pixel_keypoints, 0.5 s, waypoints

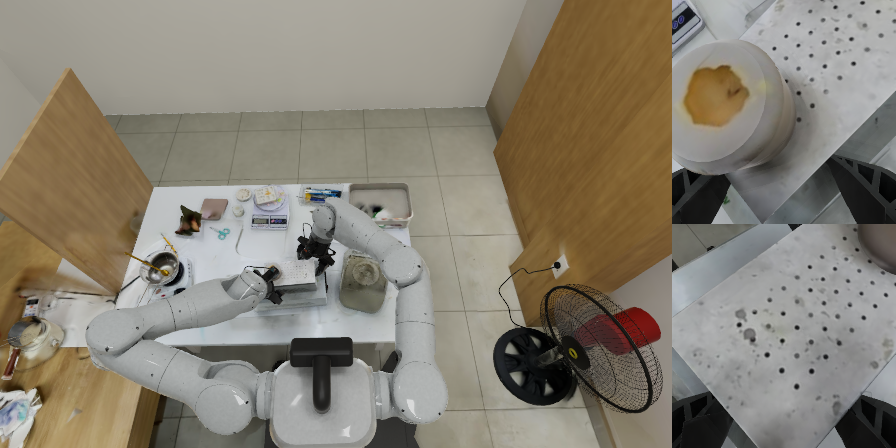R -90 151 1298, -31 73 61, -77 -57 29, 60. L -219 209 1263, 12 10 99, 76 63 -16, 62. Camera 1293, -2 -54 -84

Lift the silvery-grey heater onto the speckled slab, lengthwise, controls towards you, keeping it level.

R478527481474571483461554477 L426588484445592487431574484
